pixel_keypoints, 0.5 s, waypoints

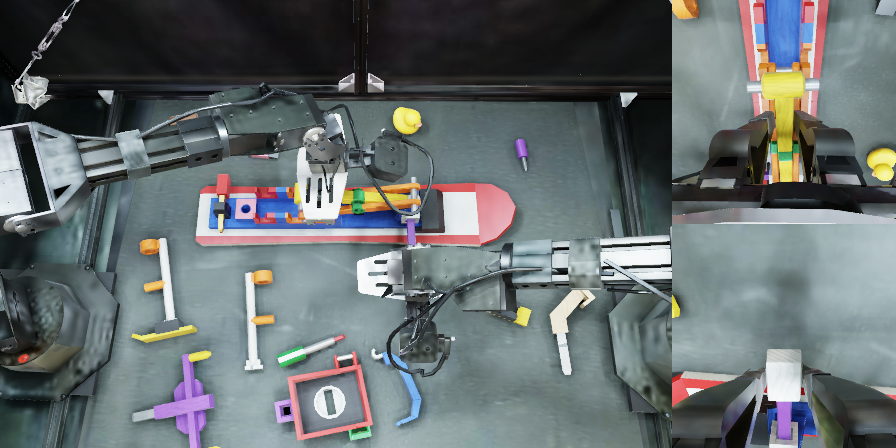R 114 69 821, 10 11 99, -99 4 10, 23. L -15 -43 826, 11 34 93, 3 -94 34, 15. Camera 849, -4 -35 -94

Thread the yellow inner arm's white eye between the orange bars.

R580577496587580497566582495 L481404506491449502491468508
